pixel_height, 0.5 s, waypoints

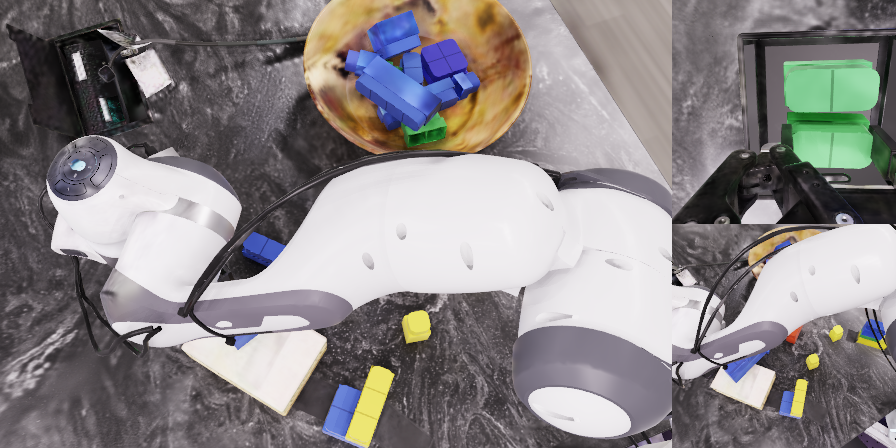R -234 891 281, 0 100 0, 62 0 -78, 57. Camera 930, 0 92 38, 100 0 0

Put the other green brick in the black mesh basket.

R169280039500499500513
